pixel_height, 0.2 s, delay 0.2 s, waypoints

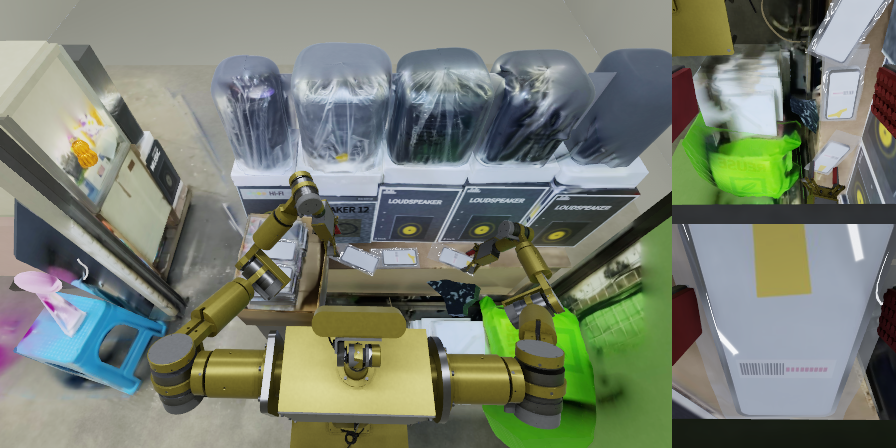R 550 1421 684, -32 94 14, -43 -1 -90, 80. L -15 1053 579, 26 96 -2, 5 0 100, 81. Camera 1432, -2 85 53, 100 2 0

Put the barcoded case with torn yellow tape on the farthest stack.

R466260035500499500503 L338245378500501500502
